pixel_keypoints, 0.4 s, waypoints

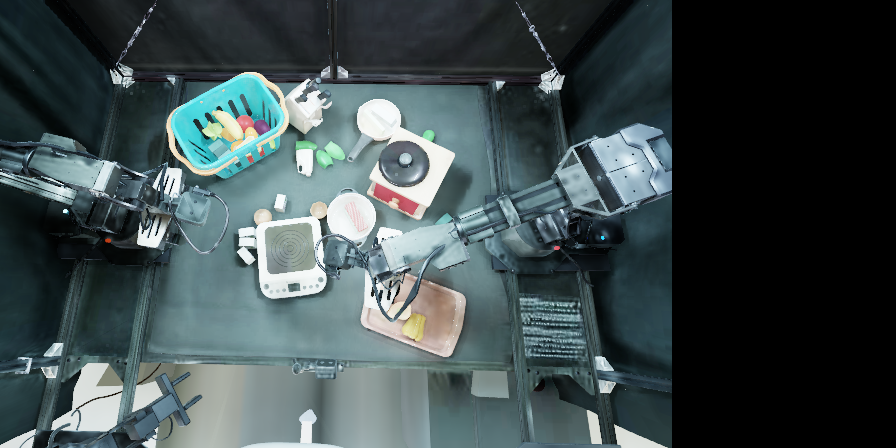R 95 111 762, 1 27 96, -24 94 -26, 56. L -298 -1 758, 26 31 91, 19 -94 27, 63. Camera 876, -1 -27 -96

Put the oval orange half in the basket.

R576614507570590507562648506 L315468501363471500351528500
